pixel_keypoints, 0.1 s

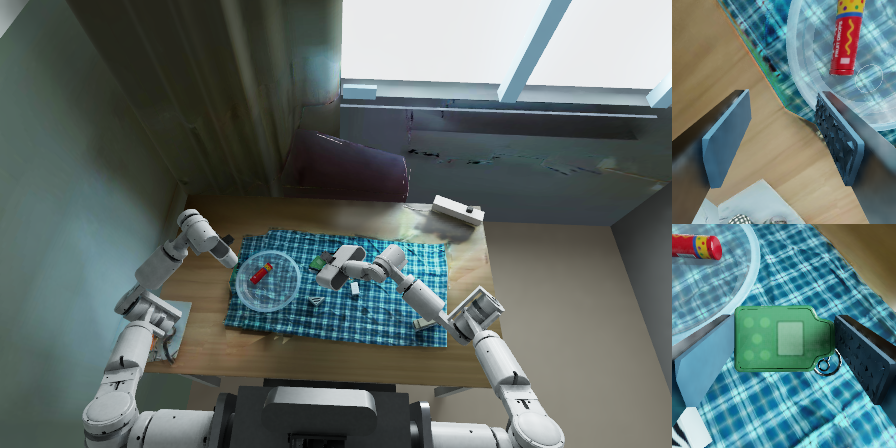R -60 133 1296, -55 -1 84, 61 -70 38, 62. L -364 118 1253, 5 42 91, 75 59 -31, 41. Camera 1288, 1 -49 -87

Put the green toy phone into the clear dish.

R486570502462569502468555491 L380533500397560501388545499
